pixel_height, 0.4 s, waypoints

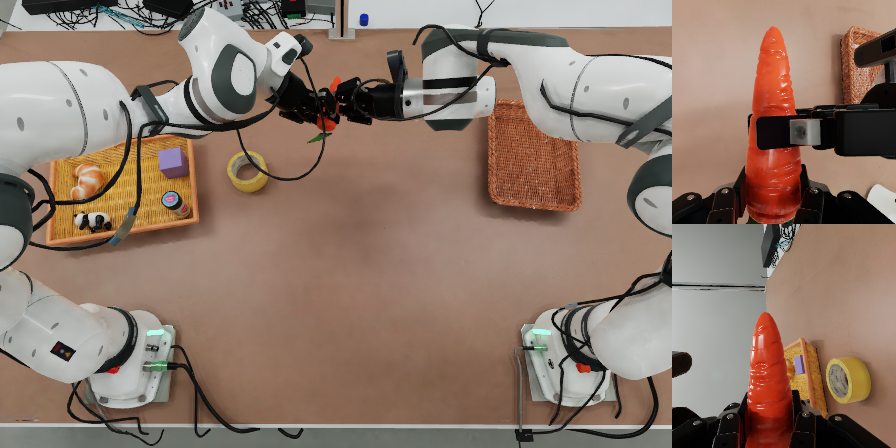R -22 772 573, -94 31 18, 30 95 -6, 36. L -24 773 529, 62 79 1, 78 -61 -16, 42. Camera 1042, -1 94 34, 100 1 0

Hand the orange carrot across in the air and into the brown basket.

R329104271500500500464 L329122267500499499528
